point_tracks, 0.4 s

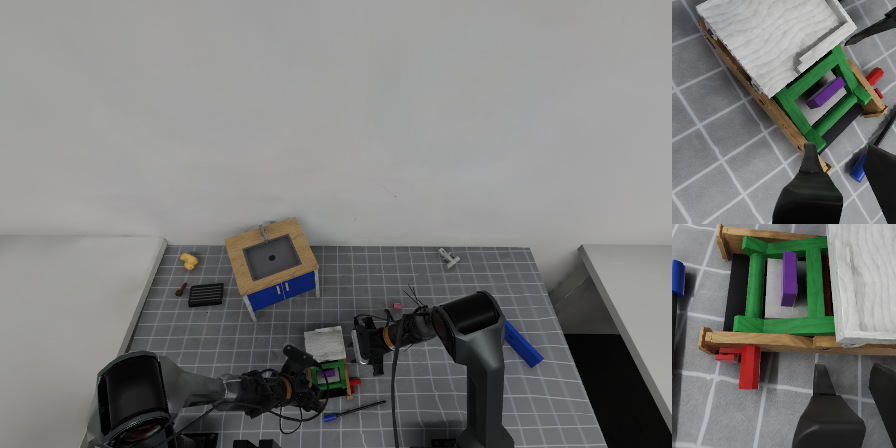R 47 343 934, -63 51 59, -15 -82 55, 34. L -57 395 840, 44 38 82, 79 28 -55, 37. Camera 965, 0 -63 -78
0: (385.8, 339.2, 0.862)
1: (355.5, 364.0, 0.919)
2: (351.9, 343.0, 0.949)
10: (284.1, 389.8, 0.742)
11: (321.3, 396.1, 0.824)
12: (303.4, 383.2, 0.856)

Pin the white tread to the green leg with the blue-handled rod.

0: (385.8, 339.2, 0.862)
1: (355.5, 363.9, 0.919)
2: (351.9, 343.1, 0.948)
10: (286.1, 399.8, 0.729)
11: (324.2, 408.9, 0.806)
12: (311.5, 388.3, 0.841)
